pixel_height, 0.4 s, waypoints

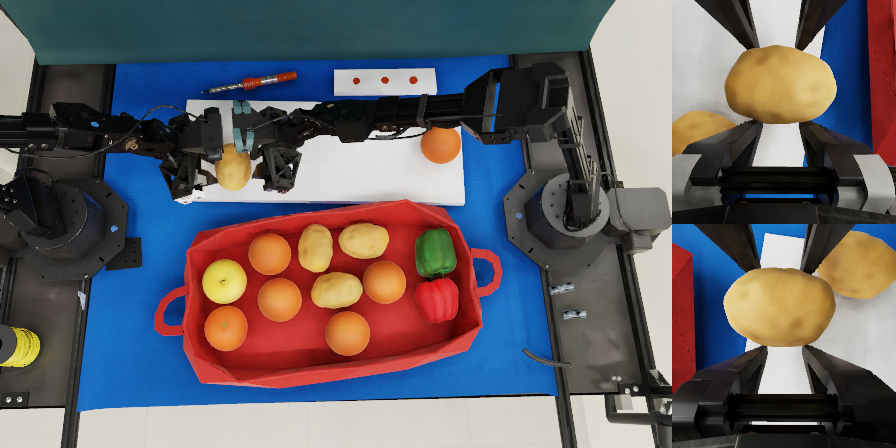R -156 906 398, -64 77 -6, -12 -3 99, 34. L -228 899 385, 43 90 9, 12 4 -99, 35. Camera 977, 0 95 30, 100 0 0

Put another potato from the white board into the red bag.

R249163084501500505500 L216167094501500497499
